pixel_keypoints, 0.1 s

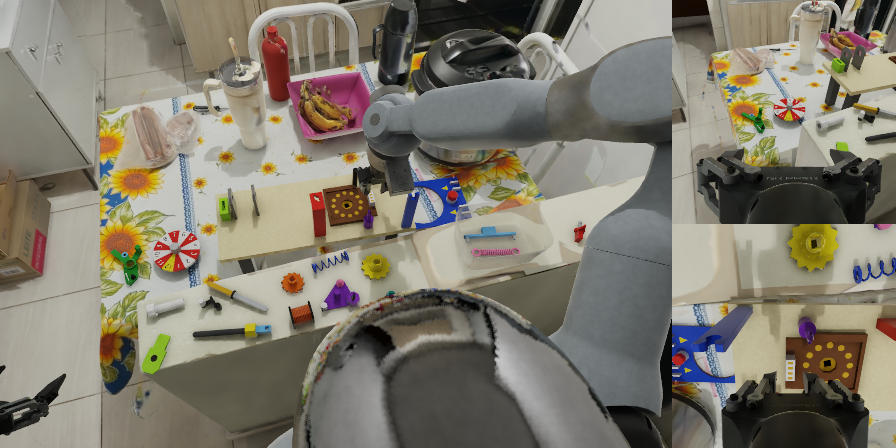R 84 -69 981, -4 30 95, -98 17 -10, 32. L -478 232 708, 11 -35 93, 99 10 -8, 102. Camera 1019, 0 -53 -85

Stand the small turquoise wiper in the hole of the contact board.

R552418468553449474528459469
